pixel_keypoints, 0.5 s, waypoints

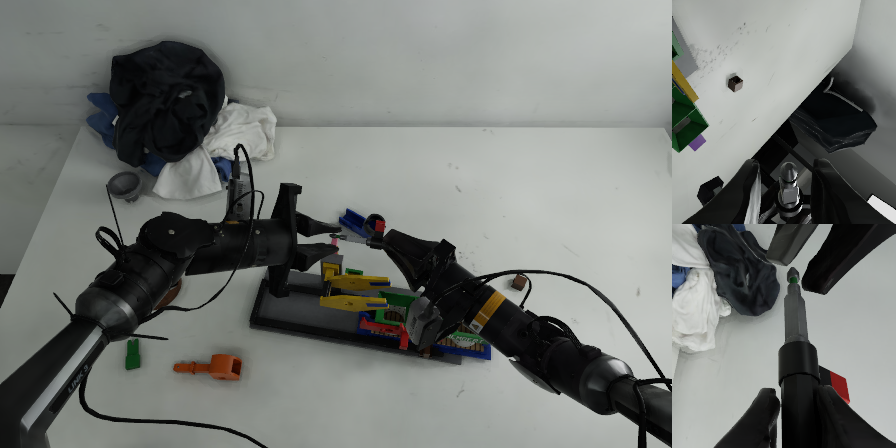R 78 27 628, -72 -57 40, -5 -53 -85, 14. L -11 17 631, 76 -5 64, 13 -97 -22, 21. Camera 774, 0 -57 -82

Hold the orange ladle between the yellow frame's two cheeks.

R632615500557537493559524507 L349584562412570610403641571
